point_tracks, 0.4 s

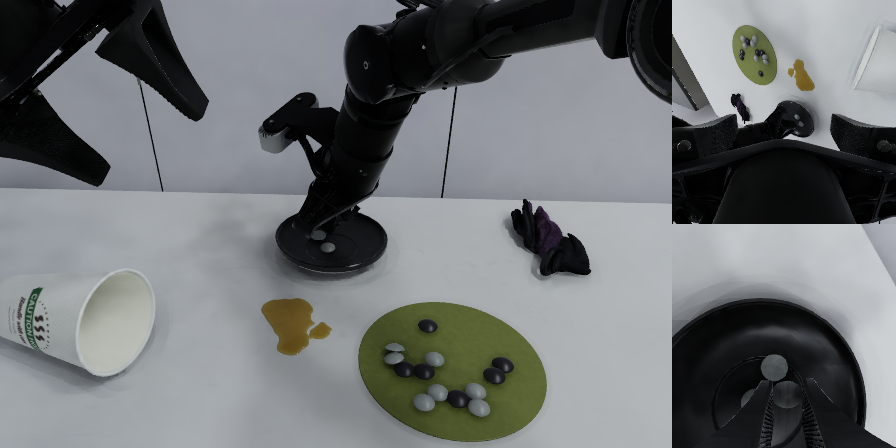R -7 -9 592, -25 54 80, 54 -61 58, 15. L -137 -62 360, 58 57 58, -81 36 46, 100. Camera 337, 1 -86 -52
0: (360.4, 147.1, 0.496)
1: (321.9, 225.6, 0.582)
2: (338.4, 207.3, 0.602)
10: (-33.0, -8.5, 0.290)
11: (87.9, 169.9, 0.388)
12: (198.1, 93.9, 0.332)

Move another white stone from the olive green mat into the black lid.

0: (364.4, 153.6, 0.502)
1: (330.2, 226.1, 0.593)
2: (339.6, 215.5, 0.605)
10: (-32.9, -8.8, 0.290)
11: (88.1, 169.7, 0.388)
12: (198.3, 93.5, 0.332)
